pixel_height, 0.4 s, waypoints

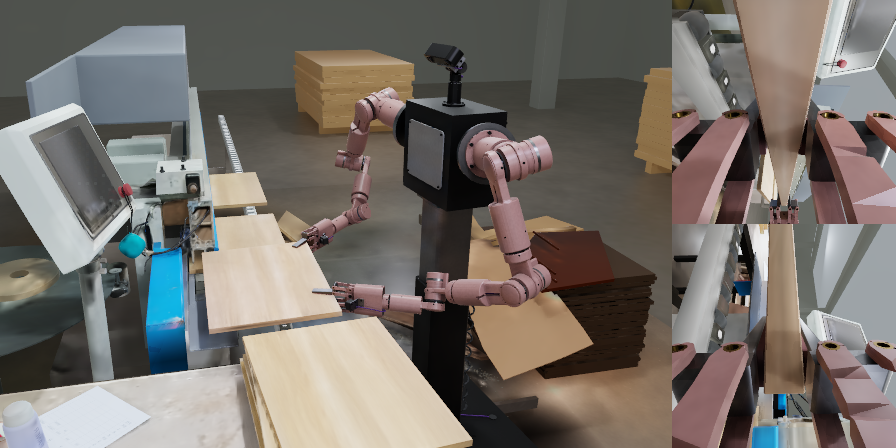R -129 809 1977, -53 2 -85, -2 -100 -1, 15. L -51 811 1635, -97 2 26, -2 -100 -1, 15. Camera 923, 0 34 94, 100 0 0

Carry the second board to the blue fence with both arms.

R296261067500500500485 L317309066500500500485
